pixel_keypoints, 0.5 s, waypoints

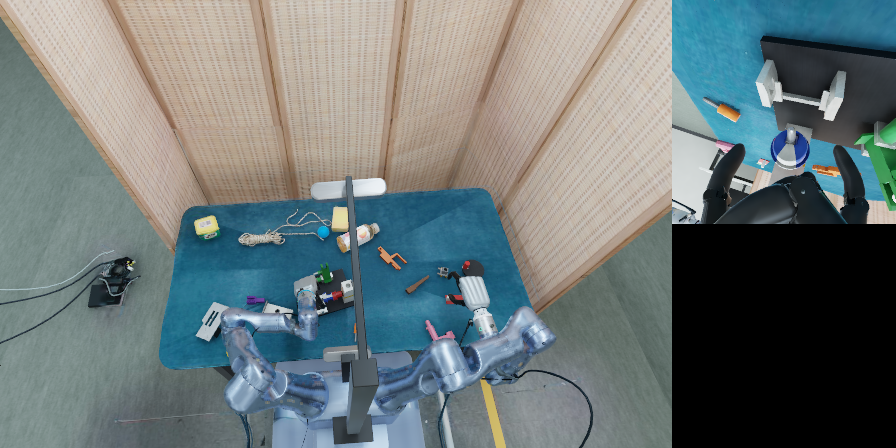R 385 213 1299, -72 6 69, -6 -100 2, 49, tips -35 95 119, -52 131 136, -52 87 95, -55 85 65, -70 83 53. L -55 268 1403, 69 43 59, -24 -63 74, 78, tips 28 86 132, 44 148 141, 38 76 82, 48 74 63, 62 70 51. Camera 1406, -1 -54 -84

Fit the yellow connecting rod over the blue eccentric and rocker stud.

R649598500614612500613577500t500500500i500499500 L447607470467609478478639463t501496503i499506499l500500500
